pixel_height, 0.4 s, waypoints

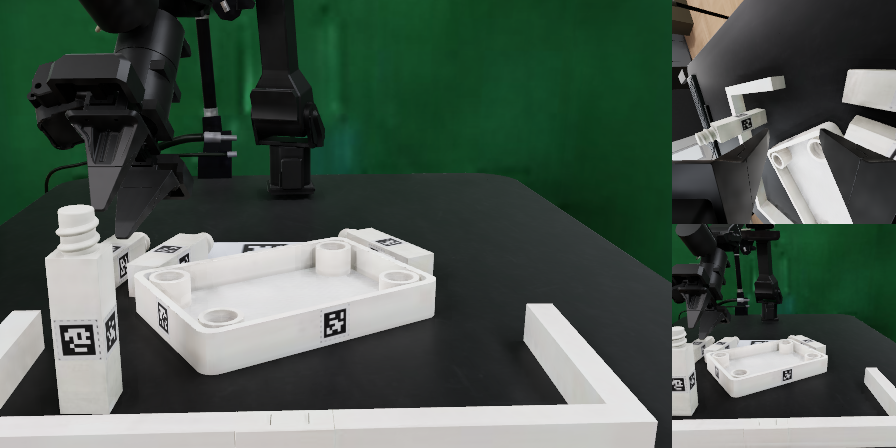R -177 147 572, -5 75 -66, 10 66 74, 46. Camera 230, 0 26 96, 100 -1 0

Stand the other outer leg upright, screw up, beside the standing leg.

R117206074516577444499
